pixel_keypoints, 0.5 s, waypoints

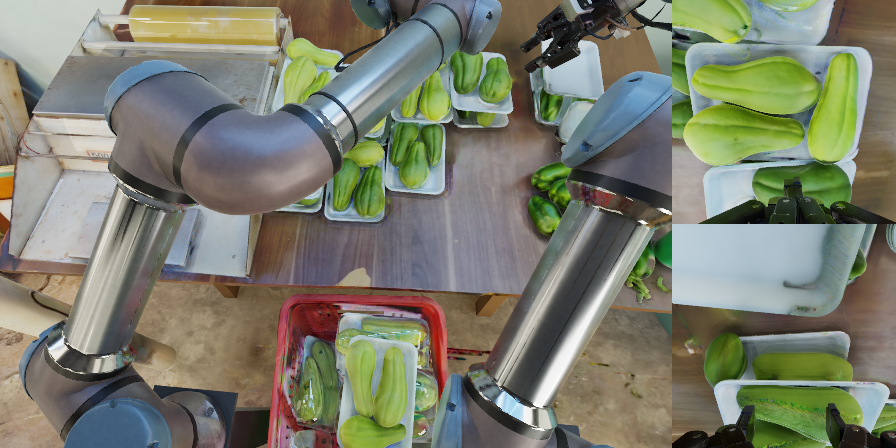R 435 -377 841, -56 32 76, -10 89 -45, 61. L 243 -380 812, 40 28 87, 3 -96 29, 0. Camera 752, -5 -44 -89

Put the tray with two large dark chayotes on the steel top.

R746194500688236498692269502 L602187539610241535610256533
